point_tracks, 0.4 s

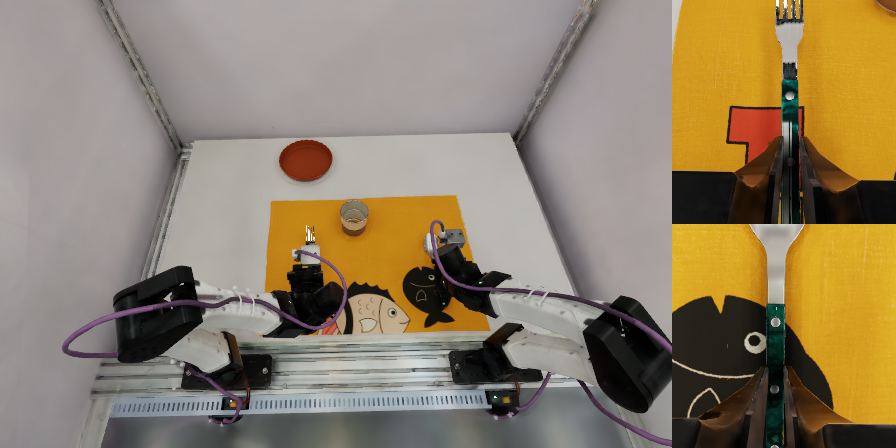R 272 148 966, -2 -14 99, 100 -5 1, 12. L -66 135 935, -3 -52 85, 100 -4 1, 12. Camera 916, -1 -55 -83
0: (455.8, 295.7, 0.847)
1: (434.1, 281.0, 0.966)
2: (446.5, 280.3, 0.966)
10: (308.0, 312.0, 0.832)
11: (316.2, 277.2, 0.935)
12: (303.3, 277.7, 0.934)

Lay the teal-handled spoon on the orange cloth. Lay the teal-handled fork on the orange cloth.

0: (455.8, 295.7, 0.847)
1: (436.5, 280.9, 0.966)
2: (444.1, 280.5, 0.966)
10: (305.9, 318.9, 0.854)
11: (311.4, 283.8, 0.955)
12: (303.6, 284.0, 0.955)
